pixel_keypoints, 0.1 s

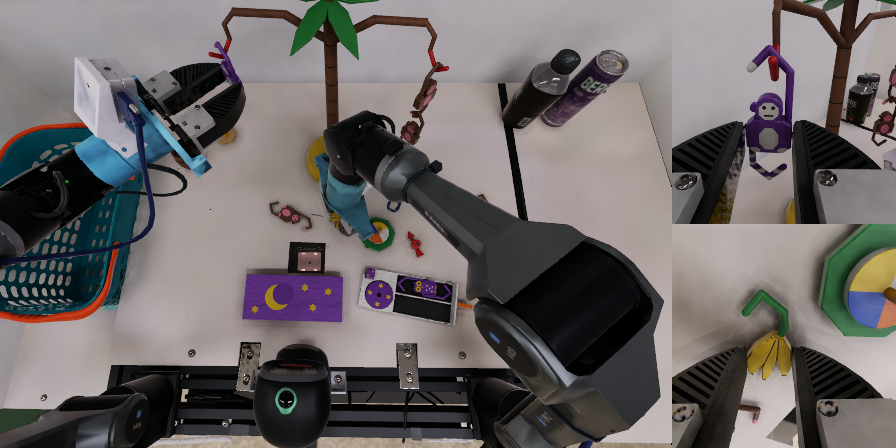R 5 -14 592, -8 34 94, 50 83 -25, 30. L -144 -182 398, 75 -63 21, 66 72 -22, 30. Camera 583, -1 -28 -96

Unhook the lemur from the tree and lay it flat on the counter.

R509449500497476499508503501 L309372473403310473382276472
